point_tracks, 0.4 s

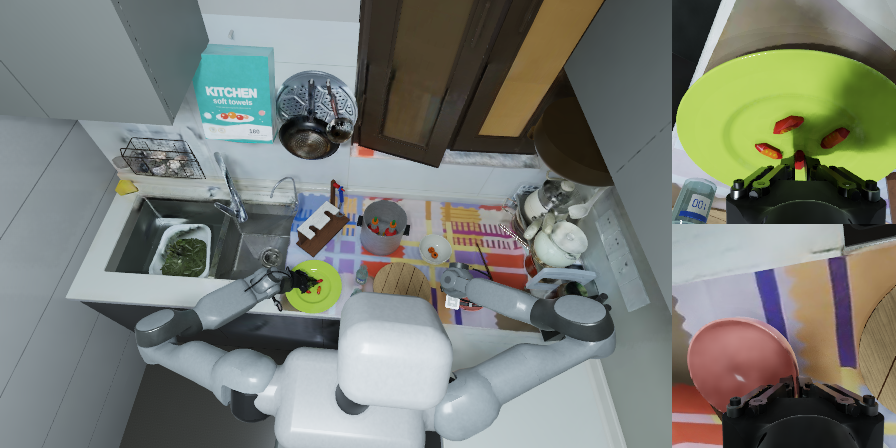R 451 253 1362, 28 25 93, -94 -10 32, 6. L -78 233 1423, 54 16 83, -50 -73 46, 12. Camera 1349, 2 -52 -85
0: (454.1, 287.2, 1.251)
1: (456.9, 290.4, 1.357)
2: (449.8, 289.3, 1.366)
10: (297.8, 281.3, 1.323)
11: (314.6, 278.8, 1.430)
12: (318.4, 285.2, 1.415)

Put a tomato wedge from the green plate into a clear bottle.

0: (454.2, 287.7, 1.263)
1: (455.4, 291.6, 1.371)
2: (450.0, 290.8, 1.377)
10: (301.8, 275.5, 1.278)
11: (321.2, 276.4, 1.378)
12: (323.9, 280.1, 1.366)
